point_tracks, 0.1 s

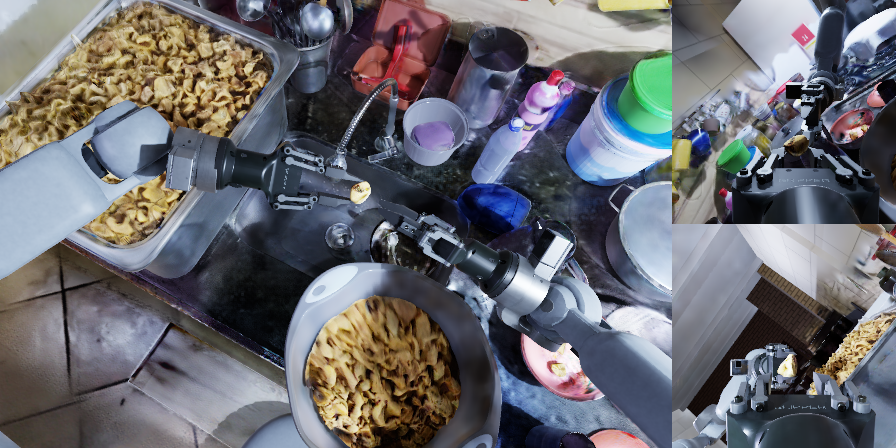R 71 -22 606, -87 -50 -2, 13 -26 96, 50. L 26 -47 606, 96 17 20, -23 92 31, 29. Camera 926, 1 -39 -92
0: (459.6, 250.5, 0.609)
1: (385.9, 214.0, 0.573)
2: (386.6, 203.0, 0.640)
10: (269.8, 173.4, 0.582)
11: (350.4, 206.7, 0.614)
12: (358.9, 173.5, 0.598)

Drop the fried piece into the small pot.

0: (457.0, 248.7, 0.608)
1: (383.0, 212.1, 0.572)
2: (384.2, 201.1, 0.640)
10: (273.1, 173.8, 0.581)
11: (353.4, 207.4, 0.612)
12: (362.0, 176.5, 0.598)
